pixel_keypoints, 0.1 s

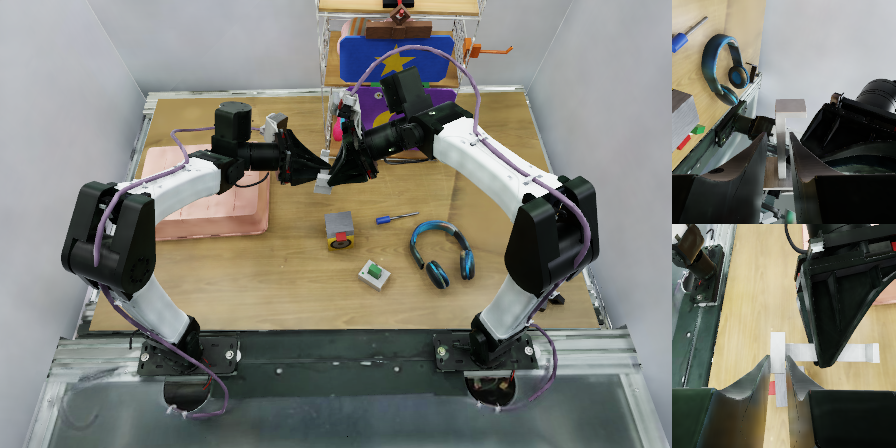R -6 -91 763, -91 29 28, -4 -75 66, 12. L -26 -113 811, 94 -5 33, 22 -66 -72, 18. Camera 861, -2 -49 -87

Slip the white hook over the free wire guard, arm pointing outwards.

R556397501497435507496424496 L428417500488412508486423492
